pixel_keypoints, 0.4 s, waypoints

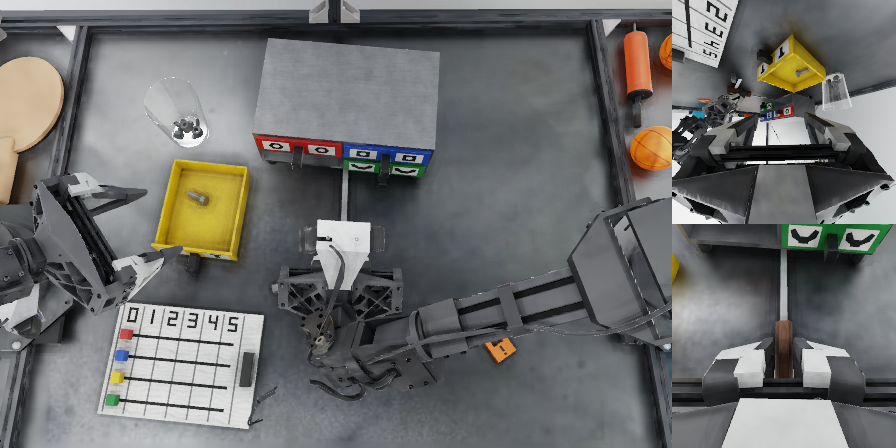R 10 42 686, 5 -44 90, 100 3 -4, 17. L -217 0 583, 61 -24 75, -58 -78 23, 80. Camera 688, -1 -29 -96

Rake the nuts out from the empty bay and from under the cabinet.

R499567520499501517513502517 L214542500298450501341551499
